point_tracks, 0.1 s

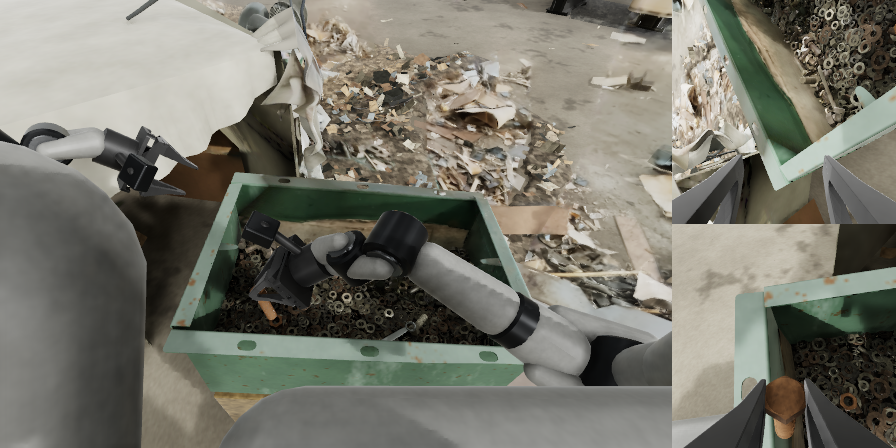R -124 104 533, -80 41 43, 11 -61 79, 24. L -274 -83 604, 67 29 69, -49 86 11, 49. Base. Camera 786, -1 -69 -72
0: (317.2, 261.4, 0.482)
1: (254.9, 299.2, 0.516)
2: (262.9, 278.5, 0.550)
10: (110.4, 148.8, 0.521)
11: (176.7, 195.0, 0.607)
12: (193.6, 161.5, 0.600)
base: (0.000, 0.000, 0.000)

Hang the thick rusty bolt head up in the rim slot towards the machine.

0: (308.3, 274.6, 0.472)
1: (248.0, 306.4, 0.515)
2: (251.5, 296.0, 0.531)
10: (115.7, 143.2, 0.520)
11: (181.9, 190.1, 0.606)
12: (199.0, 155.9, 0.596)
